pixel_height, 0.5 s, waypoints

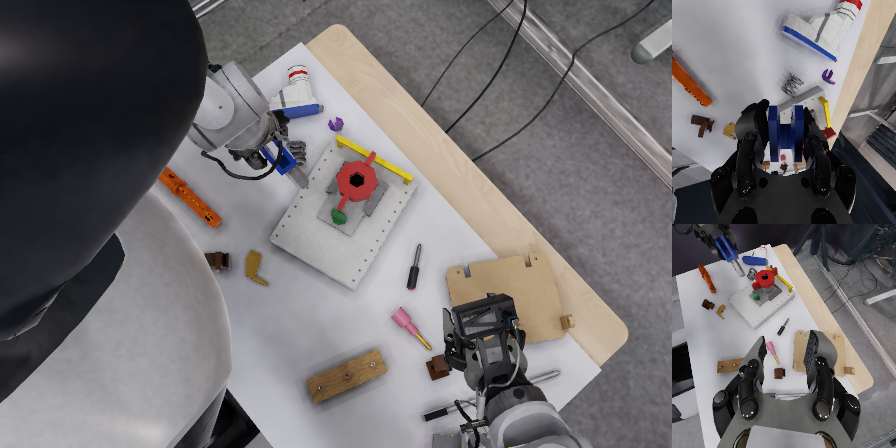R 176 879 121, -22 52 82, 97 0 26, 54. L -107 991 407, 14 97 21, 78 -23 57, 40. Camera 1115, 0 96 26, 100 0 0

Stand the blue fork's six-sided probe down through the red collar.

R467309235500500500501 L329137185549570517460
